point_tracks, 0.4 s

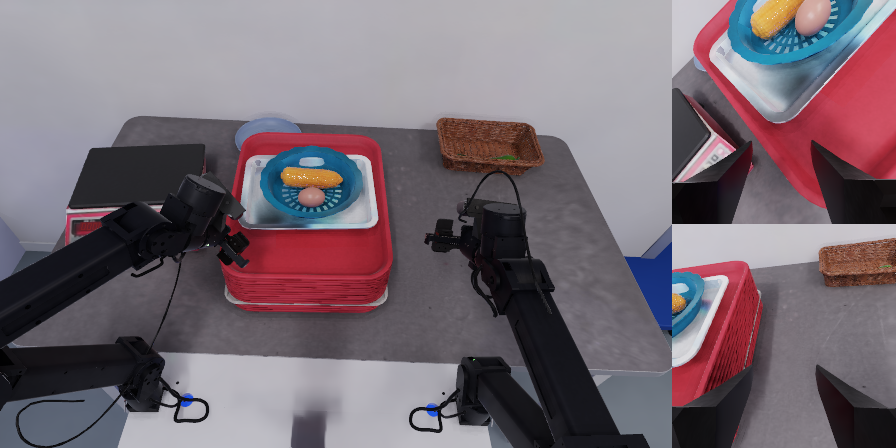R 231 9 846, -14 -30 94, 98 9 18, 56. L -203 8 829, 19 -4 98, 69 71 -11, 51. Camera 840, 4 -65 -76
0: (483.0, 250.7, 0.733)
1: (436.2, 226.8, 0.839)
2: (472.5, 230.3, 0.852)
10: (198.0, 232.2, 0.711)
11: (242.3, 241.7, 0.825)
12: (217.4, 215.1, 0.833)

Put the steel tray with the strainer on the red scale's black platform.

0: (479.7, 211.4, 0.717)
1: (438.2, 211.1, 0.833)
2: (466.5, 210.7, 0.839)
10: (253.5, 214.6, 0.710)
11: (266.4, 237.6, 0.825)
12: (262.6, 211.5, 0.832)
